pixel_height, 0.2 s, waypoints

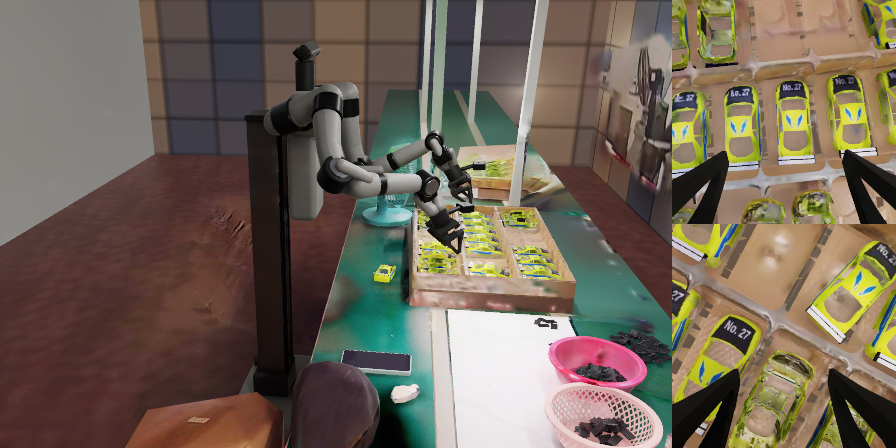R 352 707 1737, 41 90 14, 36 -2 -93, 68. L 467 659 2053, 53 84 -13, -22 0 -97, 89. Base. Camera 843, 0 34 94, 100 0 0

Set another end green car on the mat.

R460247138500517499501 L470199185 B500500500
